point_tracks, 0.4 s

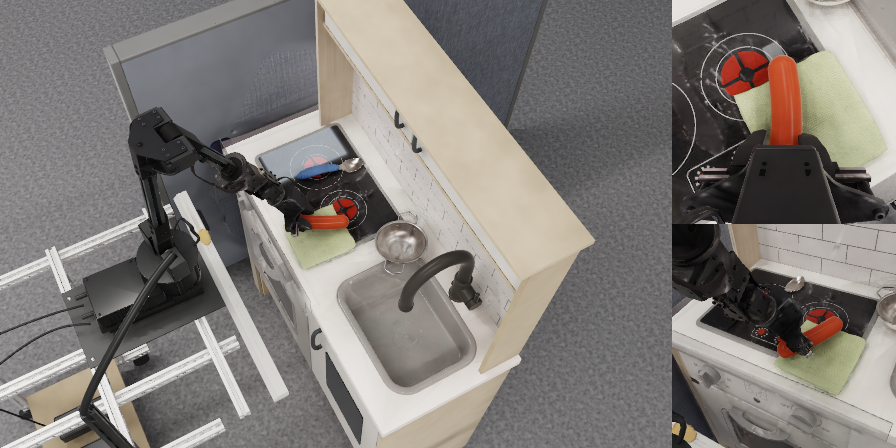R -60 -9 1440, 50 42 76, -1 88 -48, 28. Camera 1336, 0 -50 -87
0: (268.6, 190.1, 1.350)
1: (304.8, 208.3, 1.452)
2: (303.9, 230.3, 1.429)

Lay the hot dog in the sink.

0: (264.2, 179.9, 1.320)
1: (301.5, 205.8, 1.415)
2: (301.2, 215.1, 1.405)
